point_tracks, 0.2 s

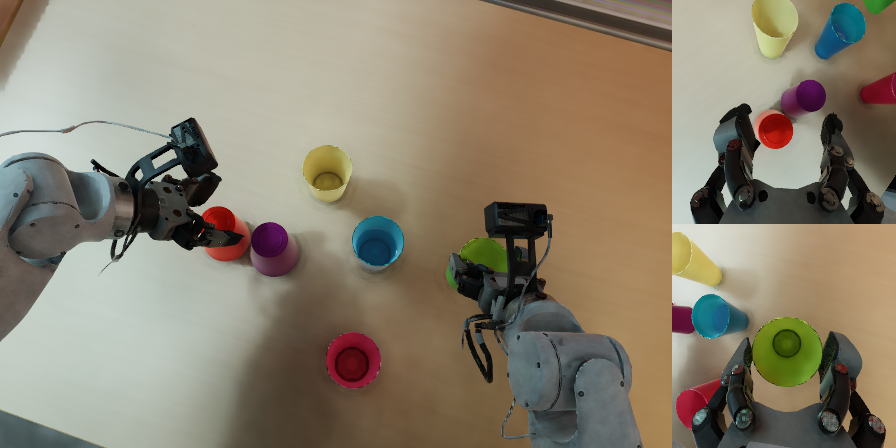R 200 50 845, -14 -42 90, 99 3 17, 81. L -155 -14 857, 71 3 71, 45 76 -48, 77. Camera 939, 0 -29 -96
0: (518.3, 307.6, 0.737)
1: (447.1, 259.6, 0.836)
2: (517.5, 261.1, 0.853)
10: (143.1, 210.5, 0.772)
11: (236.7, 241.2, 0.833)
12: (211.0, 188.4, 0.880)

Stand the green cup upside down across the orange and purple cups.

0: (534.7, 301.7, 0.721)
1: (466.1, 246.8, 0.810)
2: (503.9, 252.4, 0.833)
10: (152.0, 198.1, 0.765)
11: (253.5, 222.8, 0.803)
12: (226.2, 182.5, 0.869)
